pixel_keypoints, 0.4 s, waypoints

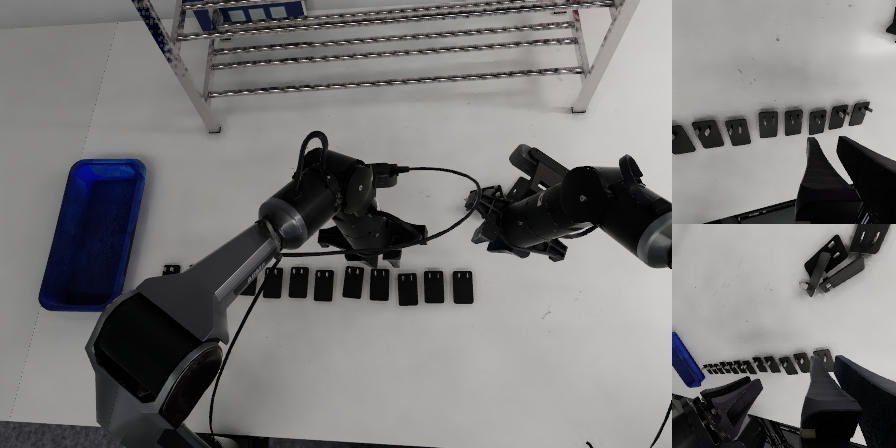R 212 19 764, -29 23 93, 85 50 14, 20. L 70 47 775, 32 45 83, 94 -4 -34, 26. Camera 823, -14 -39 -91

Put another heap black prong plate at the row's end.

R716464489654502493680485500 L525493500566549499531550501
